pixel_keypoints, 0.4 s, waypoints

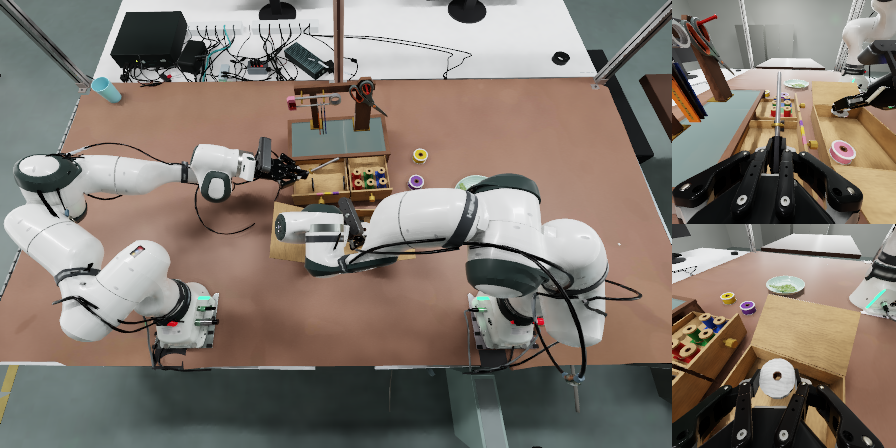R 96 21 1001, 69 4 73, 34 86 -37, 57. L -115 -175 1036, 91 9 41, 7 93 -36, 18. Camera 1027, -1 -37 -93

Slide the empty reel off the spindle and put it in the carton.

R501512540523507529526520545 L434418500468430503468423497
